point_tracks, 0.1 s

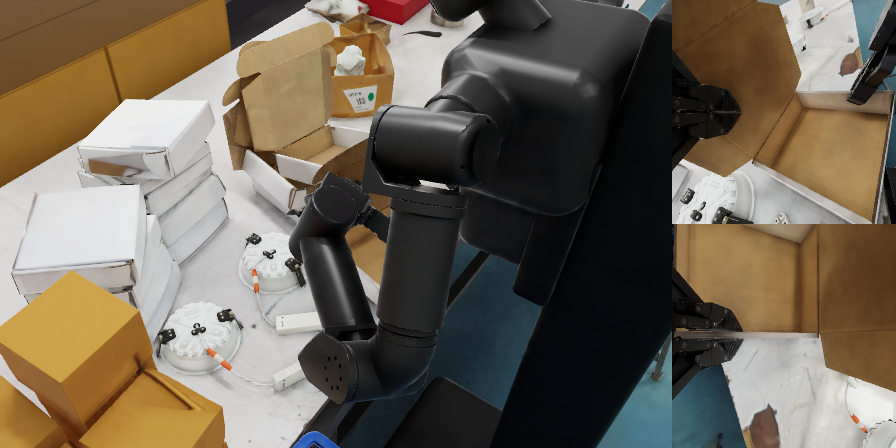R 217 34 1385, -29 39 87, 77 -44 46, 9. L 21 -43 1282, 2 -3 100, -54 84 3, 0. Camera 1040, 0 -72 -70
0: (456.5, 218.0, 1.280)
1: (427.5, 242.1, 1.378)
2: (436.4, 236.4, 1.391)
10: (345.5, 202.7, 1.162)
11: (343.5, 207.3, 1.283)
12: (348.6, 199.2, 1.282)

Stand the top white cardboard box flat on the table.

0: (456.1, 218.5, 1.278)
1: (428.2, 241.6, 1.379)
2: (434.4, 237.6, 1.388)
10: (342.6, 199.0, 1.165)
11: (340.7, 203.7, 1.285)
12: (345.8, 195.7, 1.285)
